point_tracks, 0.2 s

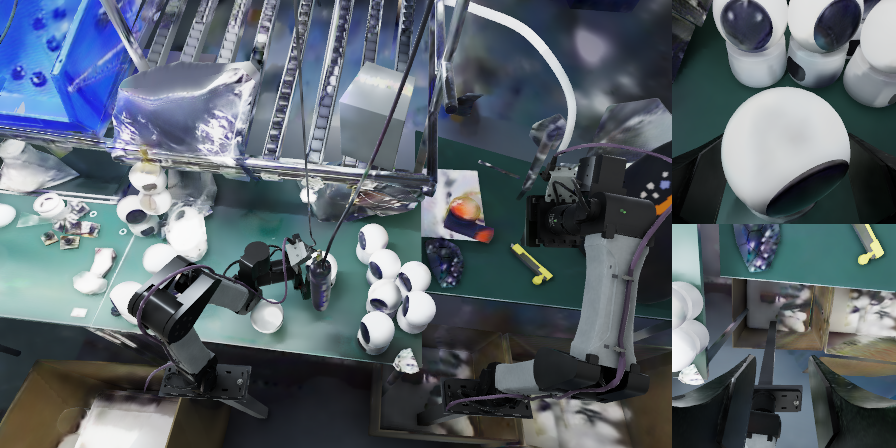R 423 33 785, 2 4 100, 100 2 -2, 42. L -34 117 985, 94 -17 29, 30 81 -51, 87. Camera 983, 1 -53 -85
0: (570.0, 239.9, 0.665)
1: (520.7, 239.2, 0.786)
2: (550.2, 239.9, 0.785)
10: (278.7, 277.5, 0.950)
11: (329.1, 286.1, 0.958)
12: (317.8, 251.2, 1.012)

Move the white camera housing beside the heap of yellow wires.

0: (564.2, 238.6, 0.663)
1: (523.3, 230.6, 0.782)
2: (532.6, 230.6, 0.782)
10: (270.7, 272.2, 0.915)
11: (323.1, 280.8, 0.923)
12: (311.4, 244.8, 0.977)
